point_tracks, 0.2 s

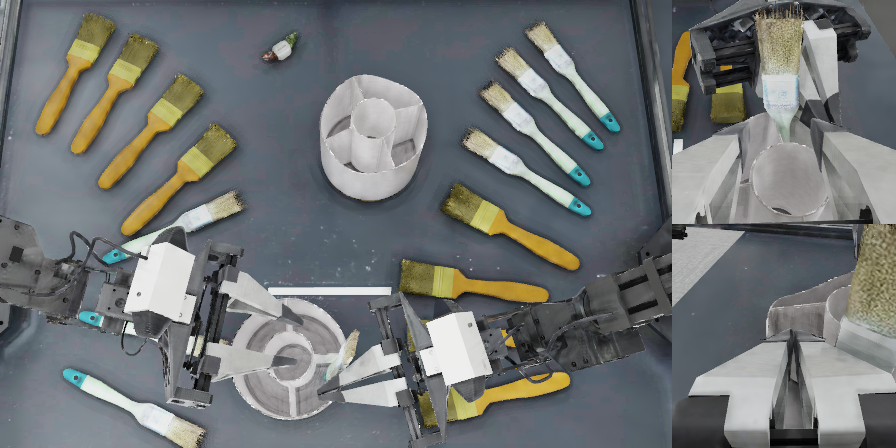R -7 169 690, -96 29 5, -26 -93 27, 0. L -56 112 666, 93 26 26, -14 91 -40, 34. Camera 822, 0 -28 -96
0: (444.0, 359.4, 0.684)
1: (331.5, 402.3, 0.687)
2: (326.3, 382.6, 0.693)
10: (155.1, 311.6, 0.635)
11: (273.5, 367.6, 0.655)
12: (283.4, 313.0, 0.676)

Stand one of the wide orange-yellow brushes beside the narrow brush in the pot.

0: (449.4, 359.2, 0.701)
1: (341.0, 400.8, 0.714)
2: (336.0, 381.8, 0.719)
10: (121.4, 301.7, 0.610)
11: (239.4, 369.9, 0.646)
12: (250.4, 291.5, 0.678)
